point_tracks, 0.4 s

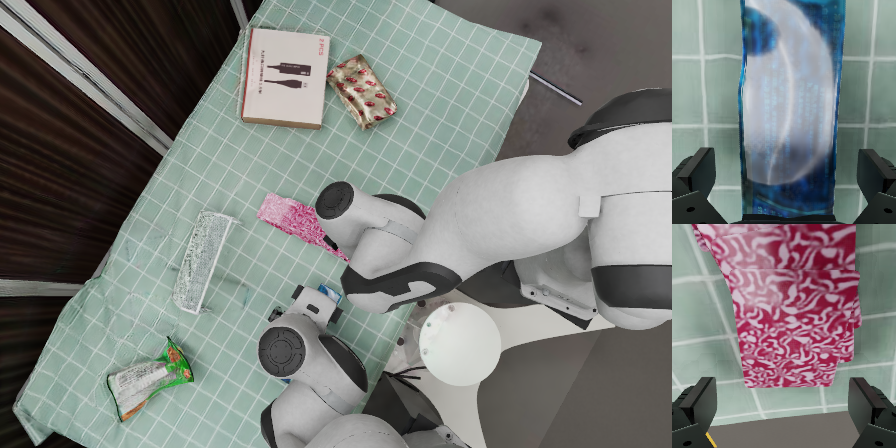R 109 100 1093, 34 42 84, 66 -75 11, 74. L -57 210 1060, 6 10 99, 86 50 -10, 81. Camera 1126, 0 -14 -99
0: (372.0, 250.4, 0.992)
1: (373.8, 289.5, 1.088)
2: (403.0, 255.3, 1.098)
10: (300.3, 335.0, 0.941)
11: (329.4, 341.4, 1.055)
12: (286.6, 315.5, 1.065)

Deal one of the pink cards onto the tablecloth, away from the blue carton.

0: (375.4, 251.7, 1.000)
1: (377.2, 290.3, 1.096)
2: (406.1, 256.1, 1.105)
10: (298.9, 341.9, 0.900)
11: (324.1, 349.9, 1.015)
12: (283.2, 324.0, 1.022)
